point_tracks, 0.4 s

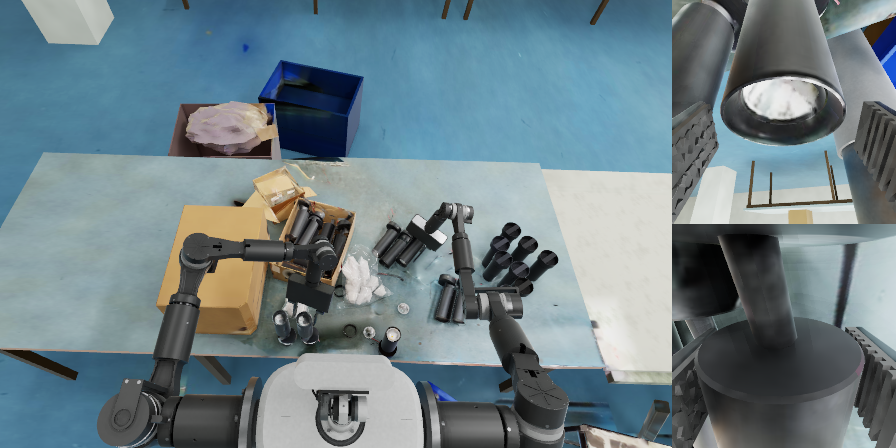R 325 81 1603, -16 45 88, 77 62 -17, 52. L -102 304 1298, -19 86 46, 94 30 -18, 64. Camera 1436, 3 -55 -84
0: (427.7, 231.2, 1.497)
1: (409.6, 238.7, 1.609)
2: (424.0, 249.8, 1.596)
10: (310.8, 288.3, 1.242)
11: (316.7, 321.8, 1.291)
12: (293.0, 312.9, 1.306)

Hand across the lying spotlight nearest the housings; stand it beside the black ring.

0: (429.1, 227.8, 1.479)
1: (414.8, 238.7, 1.587)
2: (421.1, 243.6, 1.582)
10: (310.5, 285.0, 1.224)
11: (318.9, 320.0, 1.271)
12: (290.2, 309.3, 1.289)
